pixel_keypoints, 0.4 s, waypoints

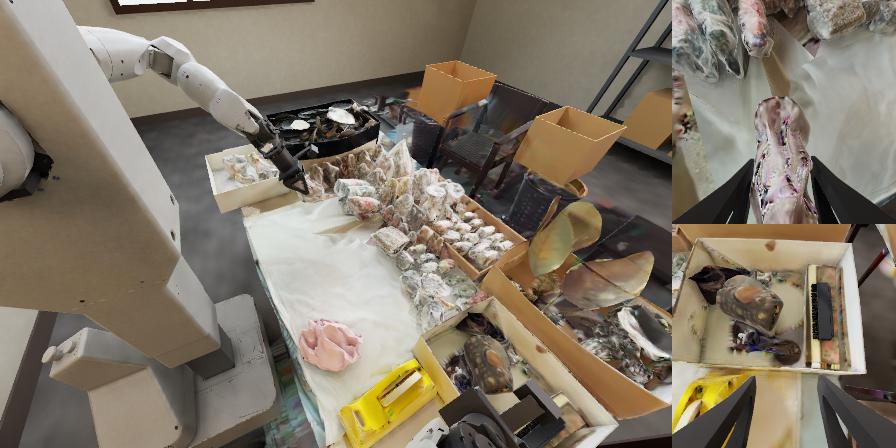R 251 317 428, 59 30 75, 46 64 -62, 49. L -99 -115 856, 52 65 56, 10 60 -79, 44. Camera 721, 0 -69 -72

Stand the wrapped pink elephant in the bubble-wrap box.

R641830500637759503674833496 L398389545424437548425426537
